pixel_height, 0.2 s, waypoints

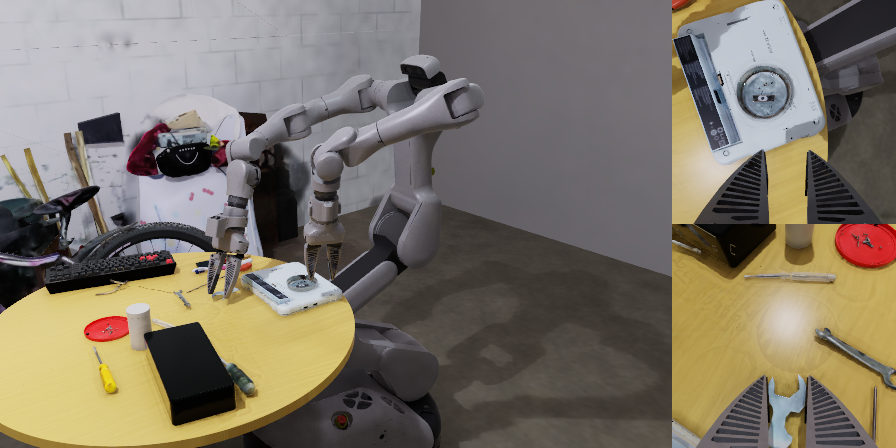R -326 780 1595, -20 91 -35, -88 0 48, 45. L -39 716 1560, -4 99 16, 97 0 24, 48. Base. Camera 816, 0 34 94, 100 0 0

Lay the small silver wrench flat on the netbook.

R219290037500500500498 L322275100500500500501 B500500500
